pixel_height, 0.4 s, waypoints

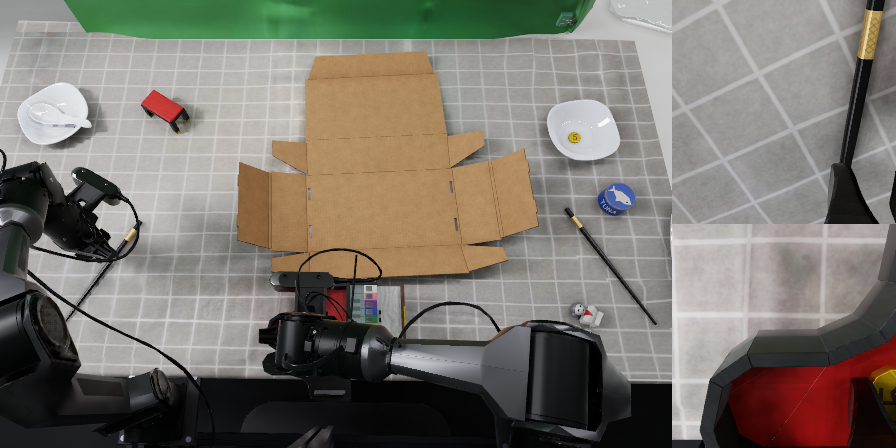R -46 781 103, 0 98 17, 100 0 -1, 21. L -413 795 241, -5 100 -8, 86 0 -51, 21. Camera 856, -2 94 34, 100 2 0

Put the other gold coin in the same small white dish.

R313332082500500500489 L095250061
